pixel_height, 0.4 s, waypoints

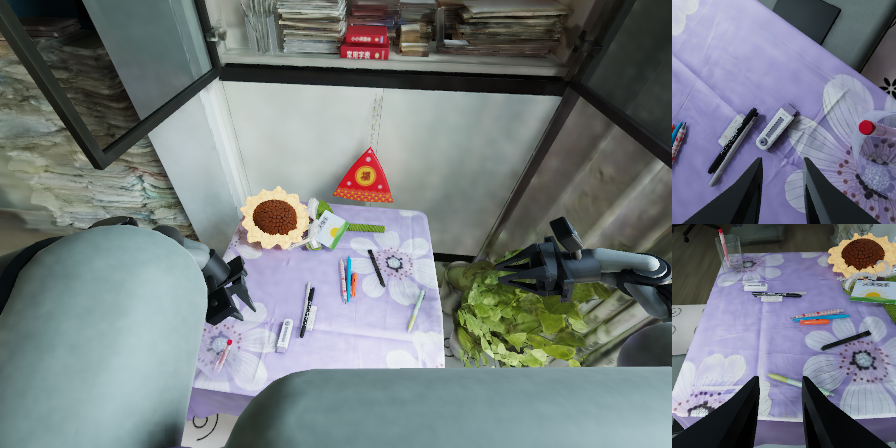R 312 465 325, -91 38 14, 15 0 99, 26. L -171 527 281, 43 87 -23, -82 28 -50, 25. Base. Camera 692, 0 72 70, 100 0 0

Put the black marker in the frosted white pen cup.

R504273227 L274302155530530521501
